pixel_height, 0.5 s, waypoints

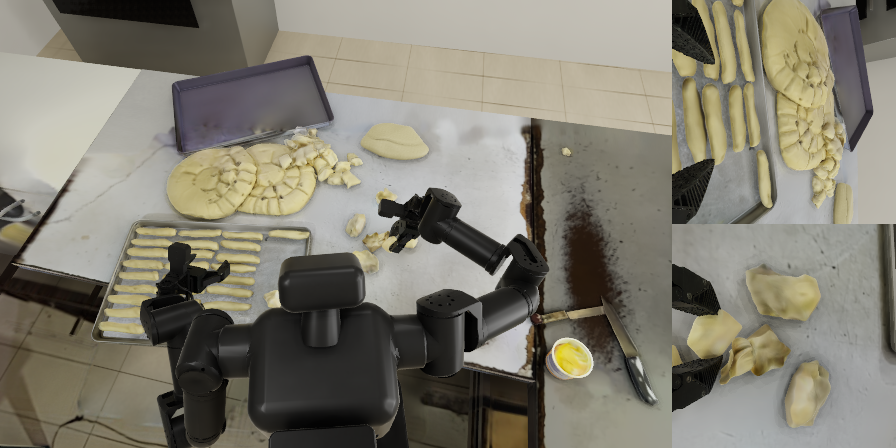R 156 1223 652, -34 94 3, 11 1 99, 39. L -403 1105 552, 17 60 79, 98 1 -22, 95. Camera 1274, -2 86 51, 100 3 0

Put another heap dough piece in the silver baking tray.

R392235100501500500498
